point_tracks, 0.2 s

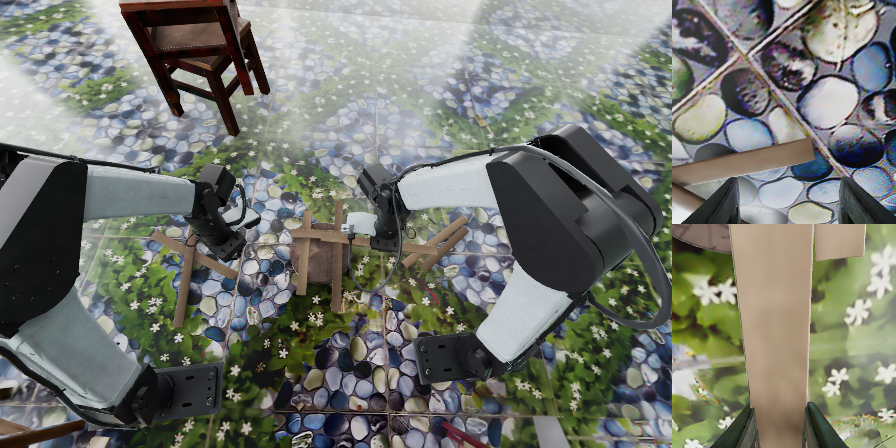R 115 48 671, -1 43 90, 13 -89 43, 24. L -265 63 650, -7 45 89, 78 57 -23, 49. Camera 724, 5 -41 -91
0: (389.9, 222.1, 0.562)
1: (380.2, 250.4, 0.661)
2: (381.2, 234.7, 0.680)
10: (212.8, 228.0, 0.543)
11: (239.4, 257.3, 0.642)
12: (220.5, 241.0, 0.658)

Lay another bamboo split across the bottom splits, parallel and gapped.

0: (358.3, 229.8, 0.543)
1: (352.7, 252.3, 0.648)
2: (353.5, 244.8, 0.656)
10: (176.0, 230.3, 0.526)
11: (214.8, 252.9, 0.633)
12: (189.4, 243.8, 0.639)
